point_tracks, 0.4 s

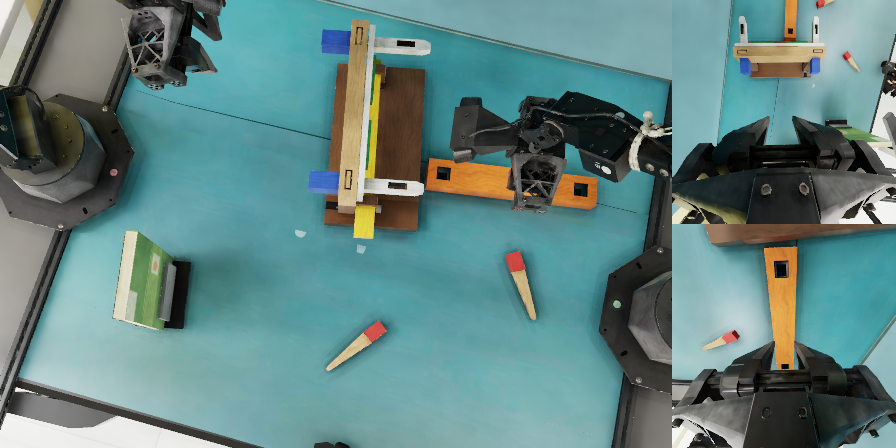R 267 -75 953, 2 23 97, 13 -97 22, 31. L -142 -202 765, 45 25 86, -9 97 -23, 38. Camera 979, 0 -23 -97
0: (544.9, 143.3, 0.836)
1: (519.4, 189.0, 0.947)
2: (521.7, 155.4, 0.959)
10: (141.2, -6.4, 0.661)
11: (210.4, 72.9, 0.758)
12: (216.8, 28.0, 0.771)

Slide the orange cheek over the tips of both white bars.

0: (540.8, 148.2, 0.854)
1: (514.6, 203.1, 0.961)
2: (518.5, 149.3, 0.980)
10: (141.2, -6.4, 0.661)
11: (210.4, 73.0, 0.758)
12: (216.8, 27.8, 0.771)
